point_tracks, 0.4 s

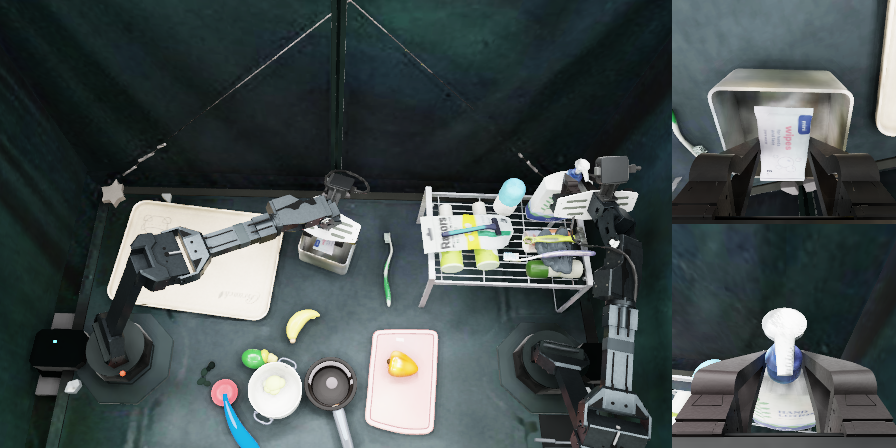R 469 -92 1150, -9 -64 77, 100 -7 6, 28. L -19 28 1356, 6 26 96, -94 -30 14, 41. Camera 1304, 1 -44 -90
0: (601.0, 215.2, 1.058)
1: (562.4, 177.9, 1.149)
2: (586.3, 176.2, 1.151)
10: (323.9, 222.4, 1.240)
11: (315.6, 232.2, 1.360)
12: (340.2, 240.2, 1.351)

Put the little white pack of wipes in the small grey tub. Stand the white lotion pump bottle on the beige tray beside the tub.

0: (601.0, 215.2, 1.058)
1: (564.0, 177.8, 1.149)
2: (584.6, 176.4, 1.151)
10: (323.7, 228.0, 1.269)
11: (317.0, 237.2, 1.388)
12: (338.6, 244.0, 1.381)
